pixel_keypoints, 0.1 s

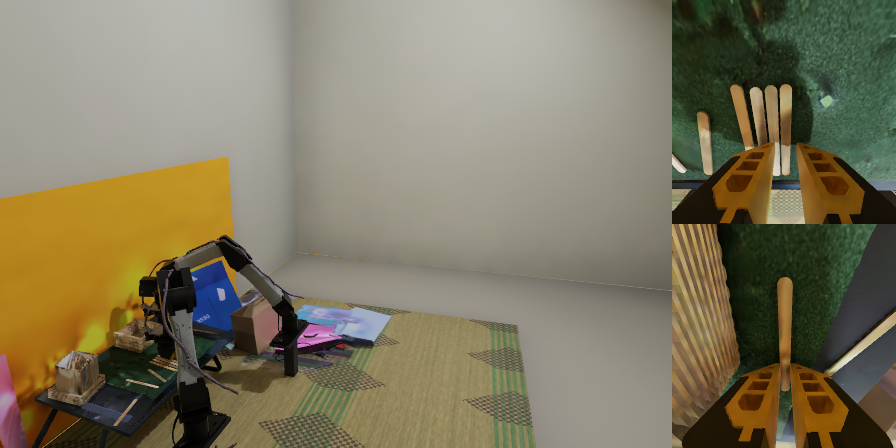R -635 400 1713, -10 94 31, 14 -30 94, 8. L -567 457 1549, -11 94 31, 31 -27 91, 20. Camera 855, 0 -97 -25

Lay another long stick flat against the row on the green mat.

R334615501334659504337655498 L335632490338671492331679499
